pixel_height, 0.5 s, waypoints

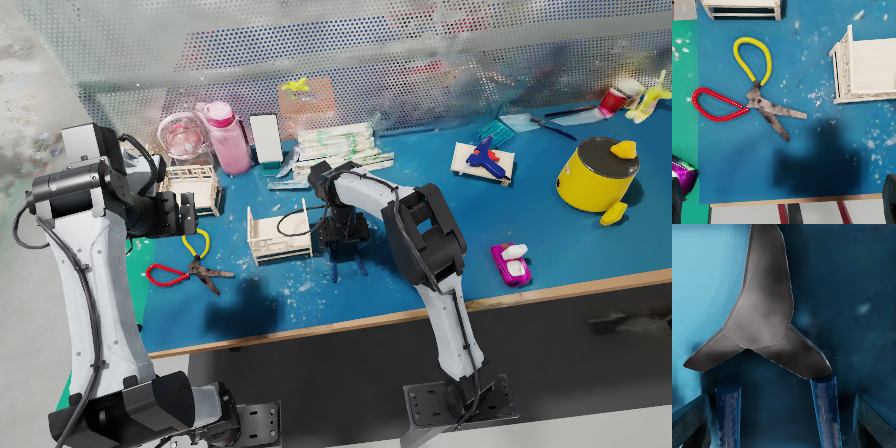R -2 833 501, 1 100 -2, 99 0 14, 72. L -307 549 382, -4 89 46, 99 -2 12, 98. Camera 847, -2 83 56, 100 2 0

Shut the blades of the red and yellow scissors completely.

R348222119501500500501 L168233168451437479500
